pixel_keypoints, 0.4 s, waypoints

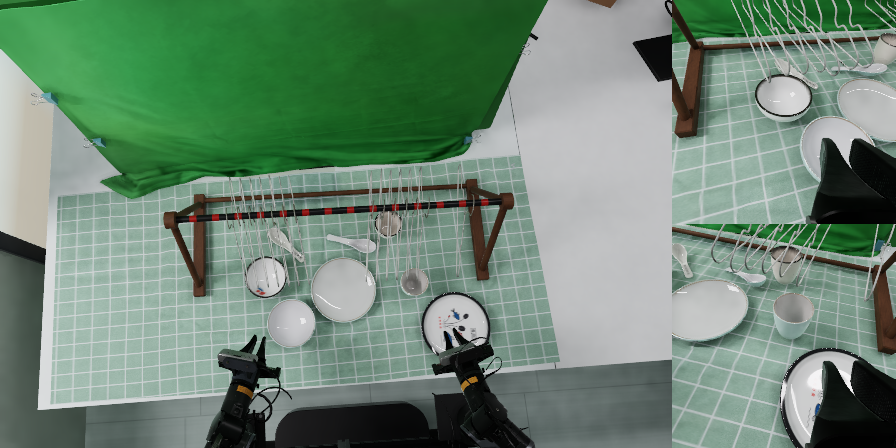R 279 270 1330, -21 -63 74, 94 -33 -2, 16. L -186 283 1324, 20 -67 71, 98 17 -11, 16. Camera 1524, 0 -24 -97

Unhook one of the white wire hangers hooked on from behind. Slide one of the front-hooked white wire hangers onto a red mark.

R623702435602627421614624422 L415714431437639422424635420
